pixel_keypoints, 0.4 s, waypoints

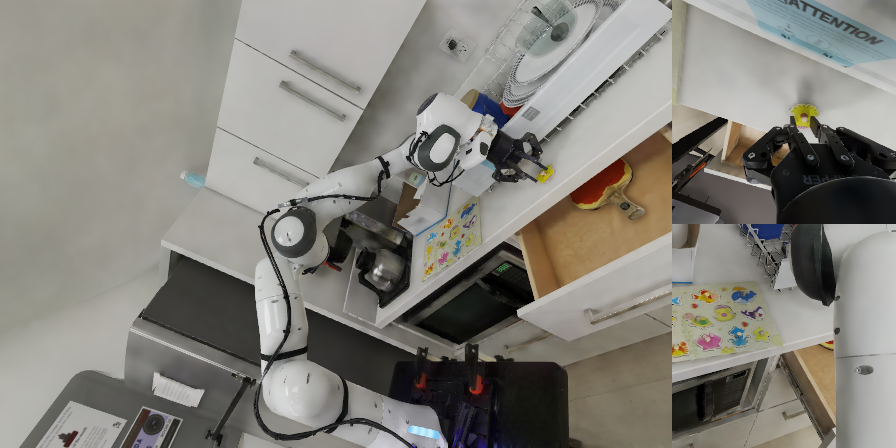R 517 -132 837, 87 46 18, 49 -77 -41, 32. Camera 567, -89 -43 -16

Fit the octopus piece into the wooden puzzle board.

R669392502698439502714410499
